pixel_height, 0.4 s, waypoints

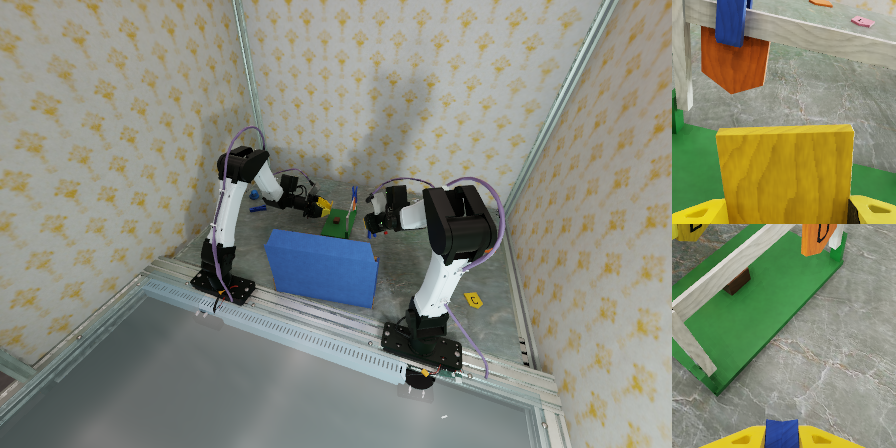R 119 598 741, -37 59 72, 90 3 44, 11. L -35 643 872, 98 18 -13, -9 -21 -97, 39. Camera 710, 0 64 77, 100 0 0

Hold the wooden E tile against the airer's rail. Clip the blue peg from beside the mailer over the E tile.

R370215132511499501495 L335207076522516489495
